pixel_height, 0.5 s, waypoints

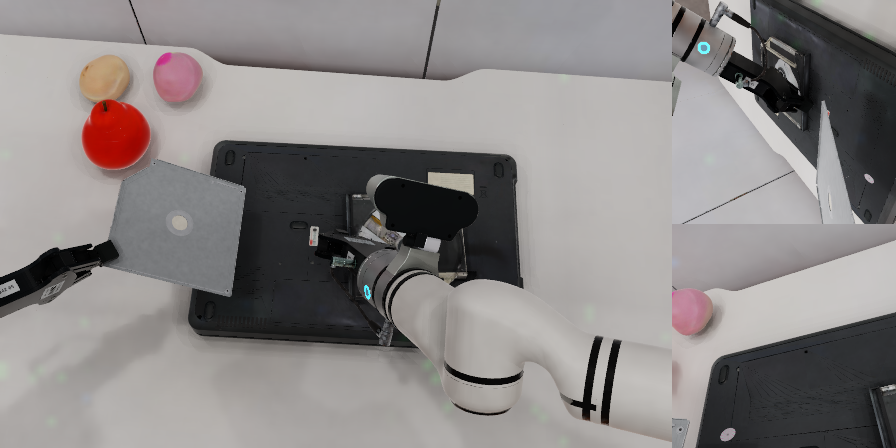R 4 729 311, -30 75 58, 93 38 0, 0. L -217 605 243, 70 41 58, -49 87 -2, 2. Camera 782, 0 91 41, 100 0 0

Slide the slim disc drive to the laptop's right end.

R377236053500506499500 L174252156483494490498
